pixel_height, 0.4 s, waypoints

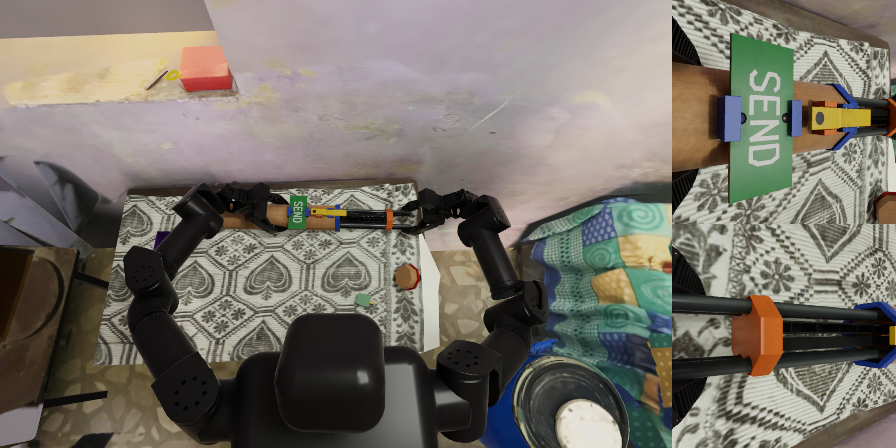R 220 1130 434, -66 75 1, 2 0 100, 59. L -171 1116 442, 71 71 -1, -2 0 -100, 78. Camera 1153, -1 94 35, 100 1 0

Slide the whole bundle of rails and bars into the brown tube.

R403221024500500500485 L287218037500500500484
